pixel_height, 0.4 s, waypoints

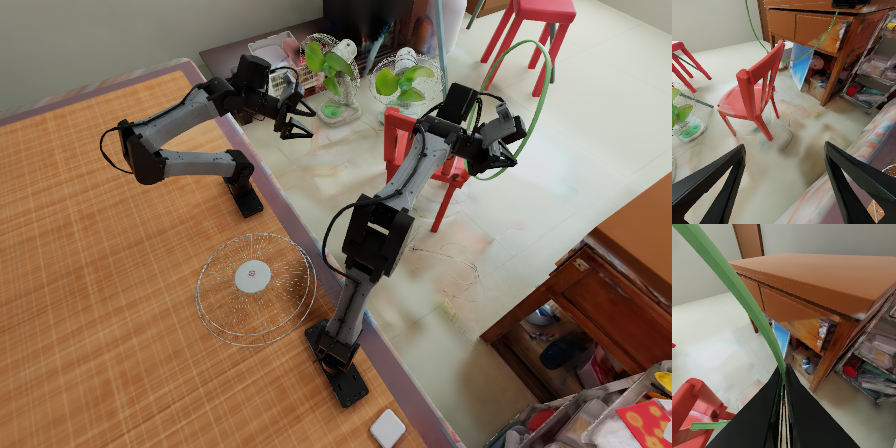R 381 540 524, 94 33 -9, -11 4 -99, 5. L -72 620 745, 90 43 -4, -4 -1 -100, 85. Camera 874, 0 83 55, 100 0 0

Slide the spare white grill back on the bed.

R492179264485509498495 L310122254500500500501
